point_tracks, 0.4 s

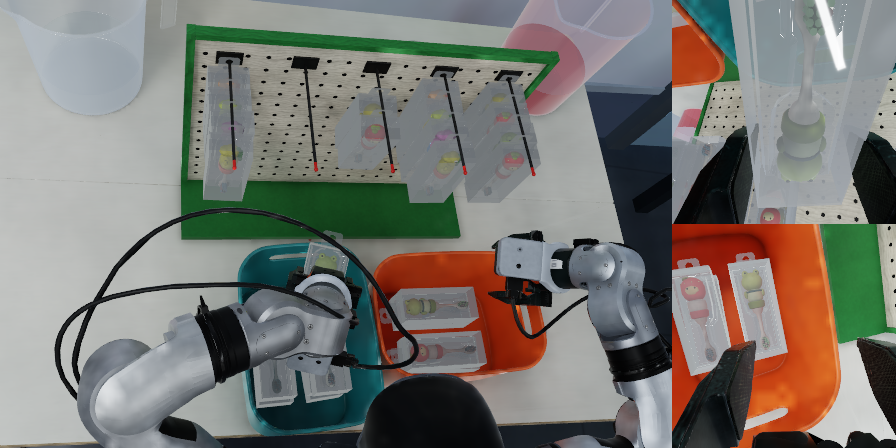R 220 63 895, -58 8 81, 12 -98 17, 60. L -16 68 796, -2 -16 99, -97 -23 -5, 49. Camera 978, 23 -40 -89
0: (574.2, 268.0, 0.798)
1: (495.4, 299.2, 0.889)
2: (499.7, 241.2, 0.902)
10: (322.1, 308.9, 0.678)
11: (294.8, 273.8, 0.795)
12: (350.0, 286.5, 0.798)

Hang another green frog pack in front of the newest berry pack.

0: (574.1, 268.0, 0.798)
1: (495.4, 299.0, 0.889)
2: (499.6, 241.2, 0.902)
10: (333.5, 323.4, 0.694)
11: (346.3, 245.5, 0.784)
12: (366.8, 254.6, 0.786)
